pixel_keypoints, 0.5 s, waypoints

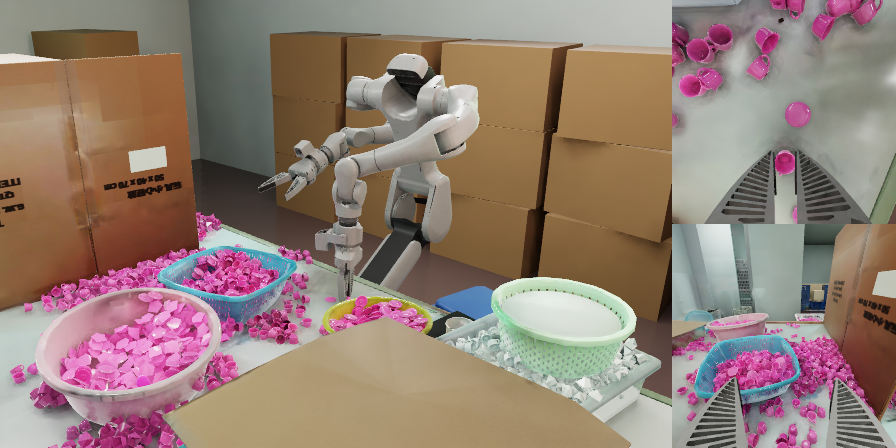R -206 -103 2052, -64 54 -54, -73 -23 64, 119. L 28 221 1848, -2 93 36, 38 -32 87, 26. Camera 867, 0 -94 -34

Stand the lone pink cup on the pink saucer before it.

L532548494535600490526606498
